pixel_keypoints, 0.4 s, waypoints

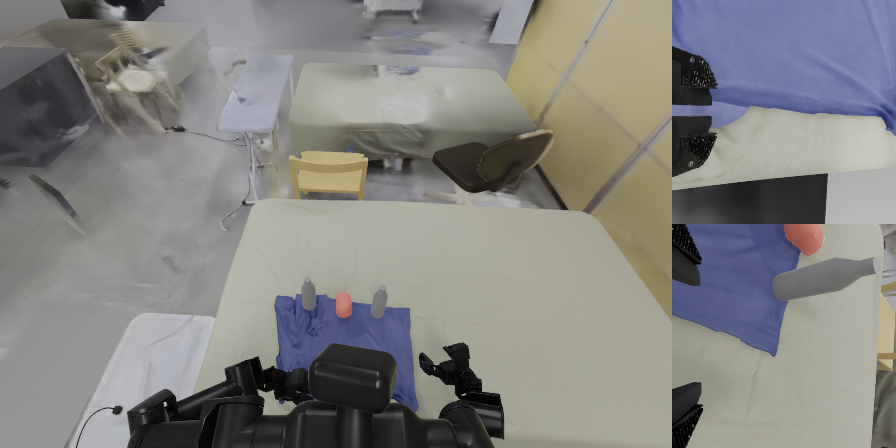R 355 463 1214, -24 -19 95, 96 -16 21, 82. L -94 629 1201, 58 55 60, 2 73 -69, 9. Camera 1339, 2 -68 -73

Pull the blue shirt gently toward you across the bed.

L450754482472771486473762480
